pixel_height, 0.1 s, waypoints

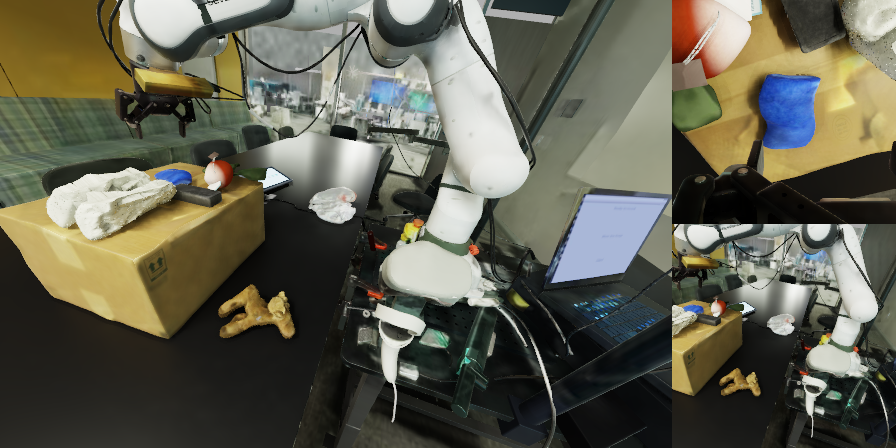R -433 166 590, -22 96 15, -58 -1 -82, 90. Camera 576, 8 52 85, 99 -15 0

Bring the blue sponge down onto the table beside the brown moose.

R170148375498514496500
